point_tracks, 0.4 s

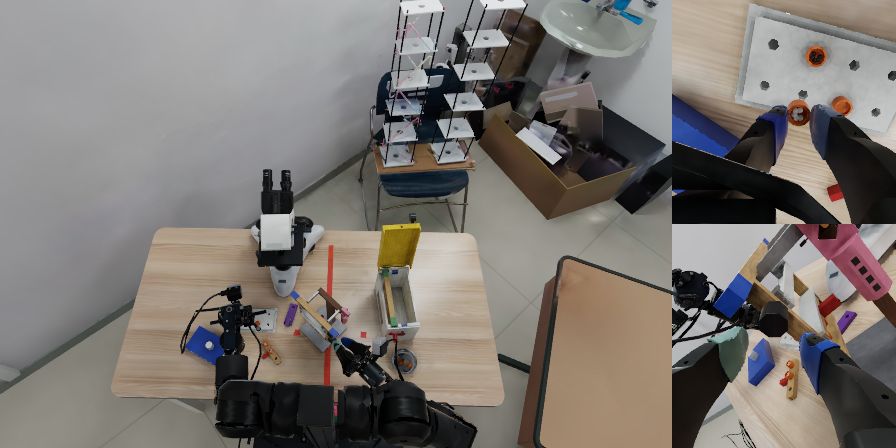R 10 334 1150, -72 -59 37, 49 -6 87, 35. L -298 303 1294, -7 28 96, 98 -17 12, 15. Camera 1325, 1 -52 -85
0: (371.3, 372.6, 1.106)
1: (334.7, 345.0, 1.126)
2: (344.1, 338.9, 1.174)
10: (236.3, 316.7, 1.179)
11: (248.0, 317.9, 1.296)
12: (237.1, 320.1, 1.292)

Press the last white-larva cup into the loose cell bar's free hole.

0: (371.3, 372.6, 1.106)
1: (334.6, 345.0, 1.126)
2: (344.2, 338.8, 1.174)
10: (246.8, 329.1, 1.150)
11: (257.0, 329.0, 1.267)
12: (247.8, 330.9, 1.264)
